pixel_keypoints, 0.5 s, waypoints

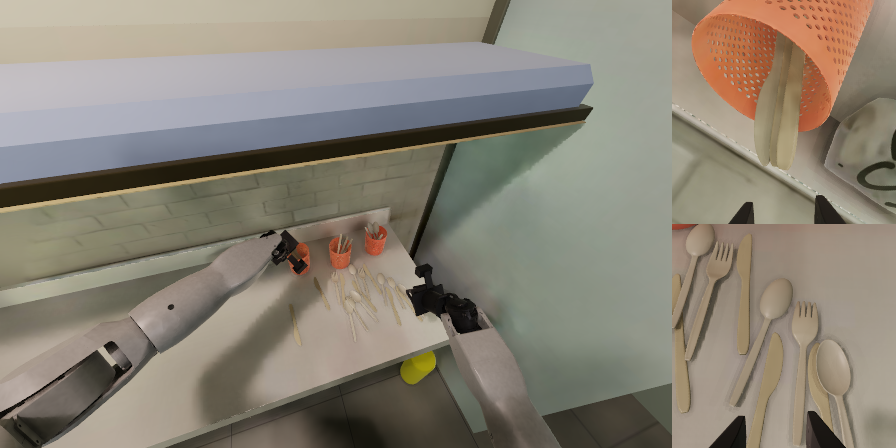R 248 220 774, -27 -2 96, 94 -22 26, 25. L -183 89 866, -3 14 99, -70 71 -12, 24. Base. Camera 849, 0 -72 -70

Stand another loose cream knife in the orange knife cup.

R569620510540606503554599510 L423567407432574421437550421 B500500500
